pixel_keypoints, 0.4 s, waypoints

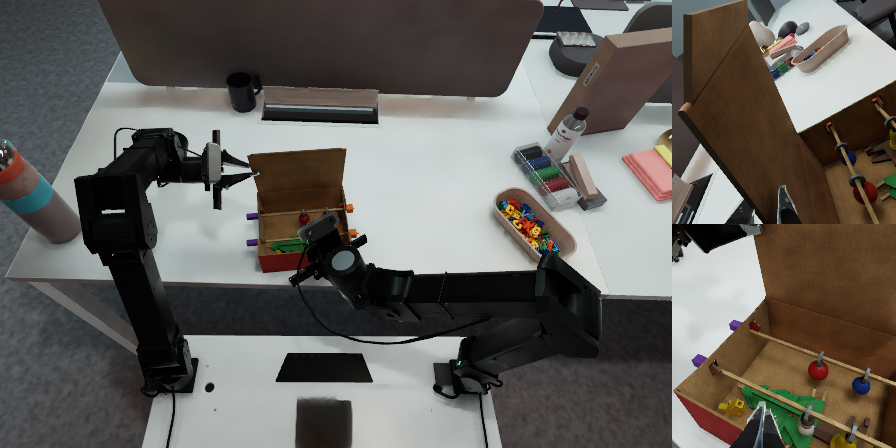R -52 33 816, -53 -47 70, 83 -46 32, 0. L -181 -117 870, 99 -2 16, 2 100 0, 10. Camera 871, 3 -54 -84

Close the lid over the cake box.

R506573500470528500479521500 L363449524418453533417440525
